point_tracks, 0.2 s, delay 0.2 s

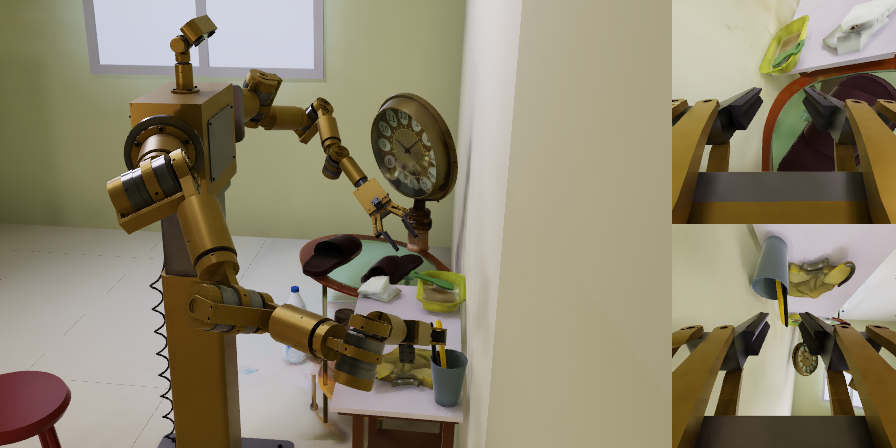R 176 224 1447, 34 19 92, -94 -1 34, 39. L 205 51 2162, 52 74 -43, -81 59 4, 55. Camera 899, 0 -94 -34
0: (410.0, 333.9, 1.336)
1: (439.5, 337.8, 1.437)
2: (410.1, 335.9, 1.457)
10: (383.0, 211.5, 2.214)
11: (394.9, 248.5, 2.164)
12: (415.3, 233.6, 2.160)

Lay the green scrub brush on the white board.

0: (410.1, 333.9, 1.336)
1: (439.7, 337.9, 1.437)
2: (409.9, 335.9, 1.457)
10: (392.2, 213.4, 2.092)
11: (401.5, 251.6, 2.030)
12: (423.9, 242.8, 2.056)
